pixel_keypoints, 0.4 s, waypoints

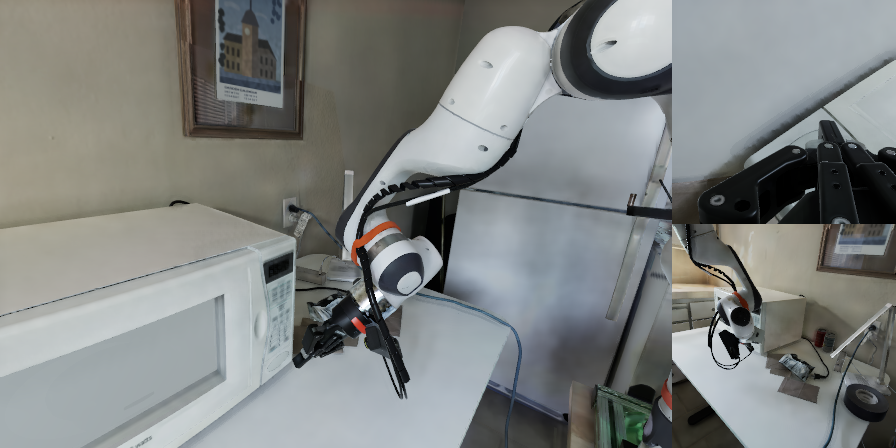R -73 275 655, -76 65 5, -45 -46 -77, 0. Camera 522, 6 -96 -27

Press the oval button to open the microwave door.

R496653535455706535450704536
